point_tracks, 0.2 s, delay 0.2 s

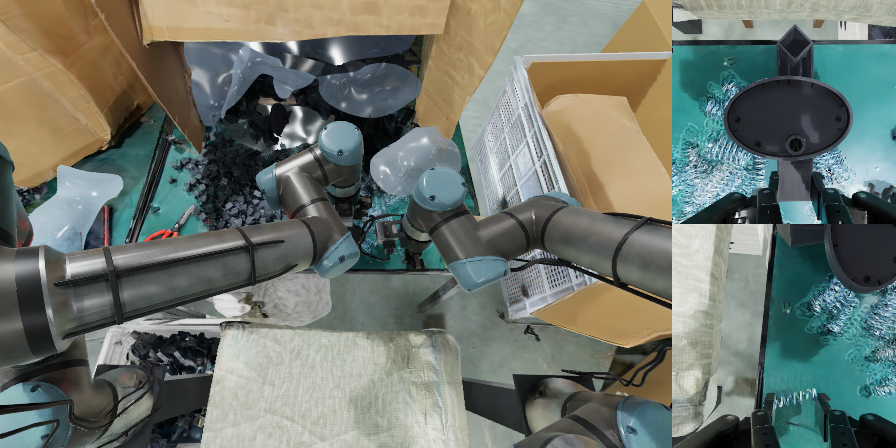R 176 73 741, 4 42 91, -9 -90 42, 38. L 22 -24 777, 4 37 93, -100 -1 4, 30. Camera 742, -4 -42 -91
0: (415.6, 234.6, 0.632)
1: (408.1, 263.9, 0.729)
2: (403.8, 242.1, 0.753)
10: (343.5, 193.9, 0.665)
11: (334.7, 214.8, 0.778)
12: (353.6, 215.0, 0.776)

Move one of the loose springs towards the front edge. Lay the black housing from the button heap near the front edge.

0: (414.4, 237.4, 0.646)
1: (405.8, 258.7, 0.751)
2: (404.3, 251.3, 0.759)
10: (343.6, 196.2, 0.674)
11: (340.4, 216.4, 0.786)
12: (347.9, 216.5, 0.786)
